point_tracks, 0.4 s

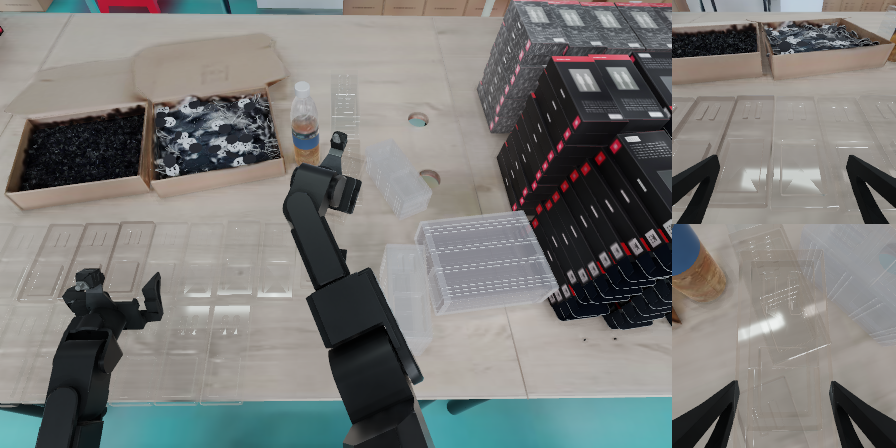R -4 -67 828, 18 0 98, 94 29 -17, 70. L -381 102 732, -3 -60 80, 100 -1 4, 99. Camera 764, 2 -53 -85
0: (321.8, 186.6, 0.710)
1: (313.8, 185.9, 0.836)
2: (354.6, 197.8, 0.820)
10: (100.2, 332.6, 0.636)
11: (161.7, 278.7, 0.734)
12: (95.7, 279.6, 0.729)

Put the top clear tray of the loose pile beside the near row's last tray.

0: (321.5, 185.7, 0.707)
1: (316.2, 184.9, 0.832)
2: (352.2, 195.2, 0.819)
10: (99.5, 333.0, 0.637)
11: (161.0, 279.1, 0.735)
12: (95.1, 280.1, 0.731)
